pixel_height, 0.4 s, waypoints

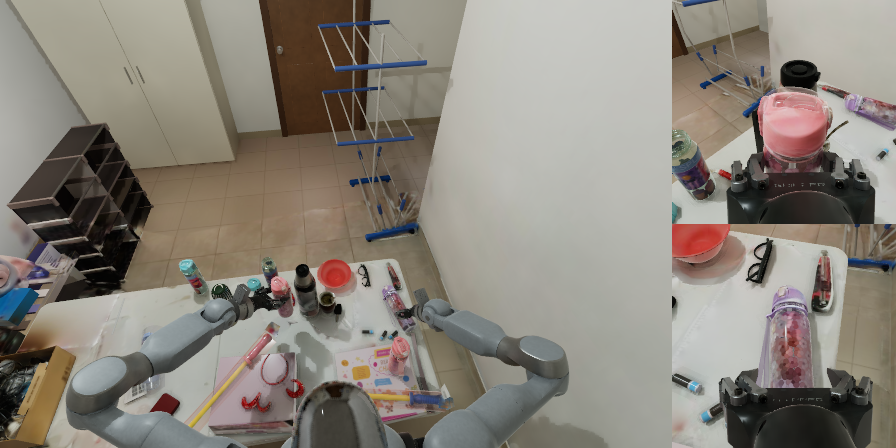R 259 1284 672, -20 85 49, 93 0 36, 83. L -241 1090 648, 52 60 61, 77 0 -64, 64. Camera 1375, -2 73 68, 100 3 0

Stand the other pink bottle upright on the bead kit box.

R405310092500500500501 L316310294499541501460
